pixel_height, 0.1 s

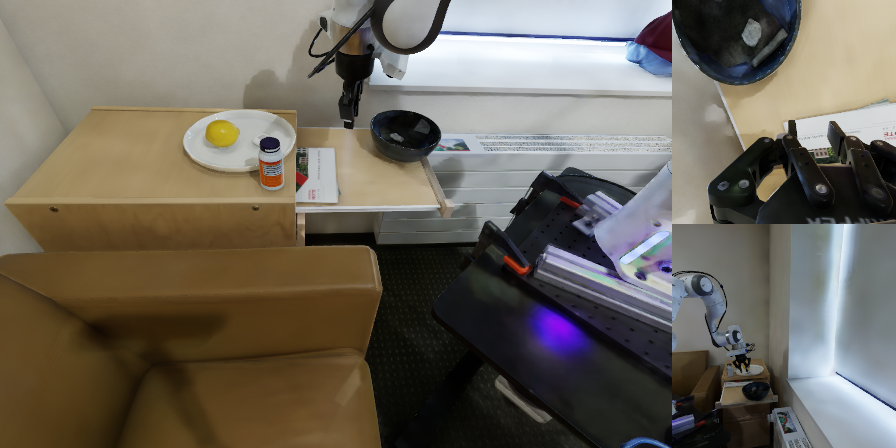R 58 367 695, 5 98 20, -25 21 -95, 35. Camera 503, 4 71 70, 100 -6 0

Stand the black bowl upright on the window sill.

R375121141502489502501
